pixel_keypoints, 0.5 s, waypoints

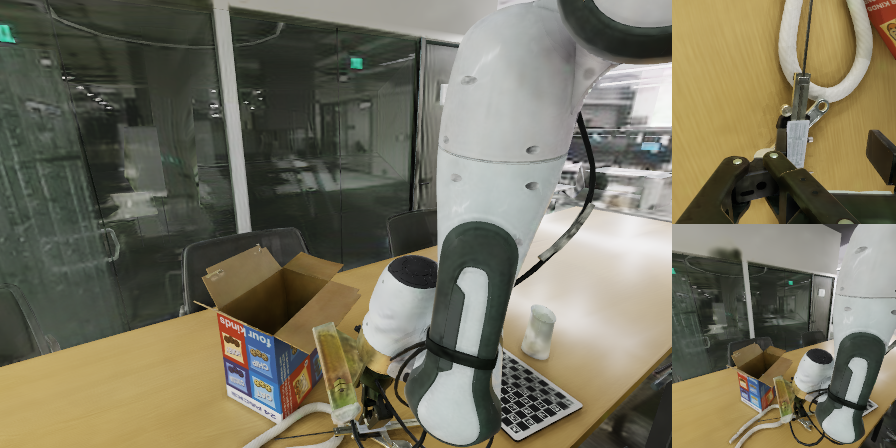R 43 334 610, -19 80 56, -25 -59 77, 62. Camera 608, -3 -95 -30

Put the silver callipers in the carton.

R543712522535797525521732522
